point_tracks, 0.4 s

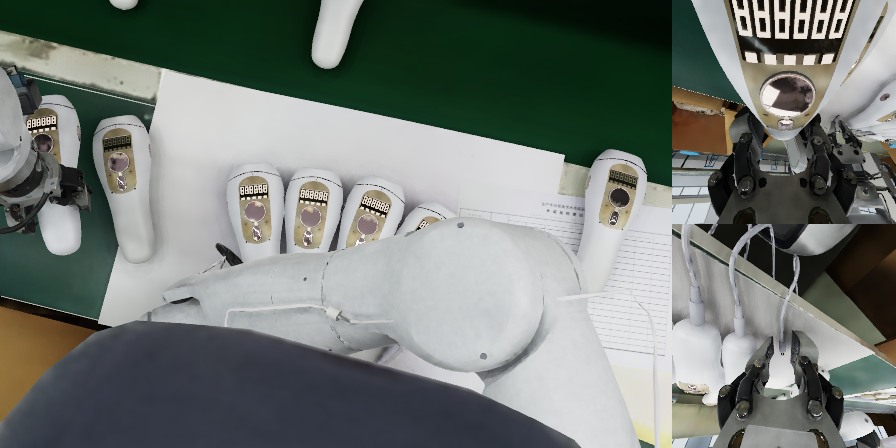R -142 115 952, -4 5 100, -94 34 -5, 23. L -332 -21 890, 3 30 95, 98 -21 4, 54. Camera 974, 0 -16 -99
0: (213.6, 320.8, 0.833)
1: (241.6, 307.4, 0.953)
2: (209.6, 319.0, 0.951)
10: (15.0, 170.0, 0.775)
11: (89.9, 200.2, 0.891)
12: (28.7, 213.5, 0.888)

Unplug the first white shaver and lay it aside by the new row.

0: (213.6, 320.7, 0.833)
1: (241.8, 307.6, 0.954)
2: (209.5, 319.2, 0.951)
10: (-9.0, 173.4, 0.799)
11: (61.4, 201.2, 0.916)
12: (13.0, 211.3, 0.914)
